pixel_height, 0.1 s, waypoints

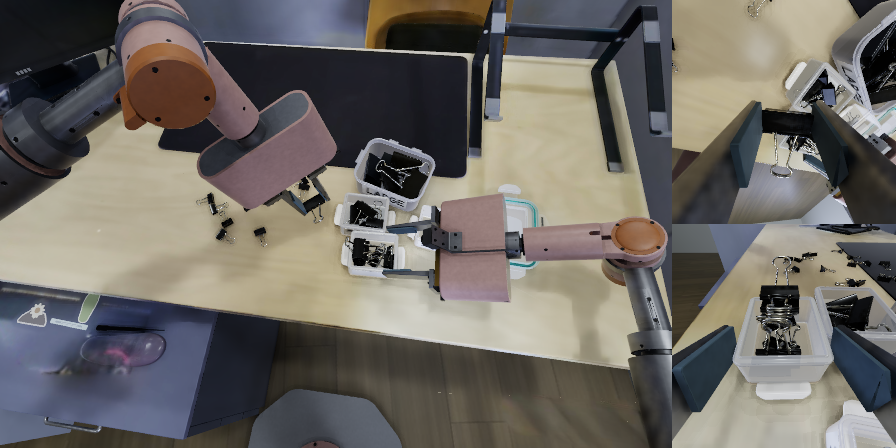R 56 524 181, -89 44 12, 13 -1 99, 64. L -66 461 243, 29 96 -2, 87 -26 43, 33. Camera 569, -6 91 40, 100 6 0

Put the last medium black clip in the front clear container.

R395252043499500499494 L319207110494483501493
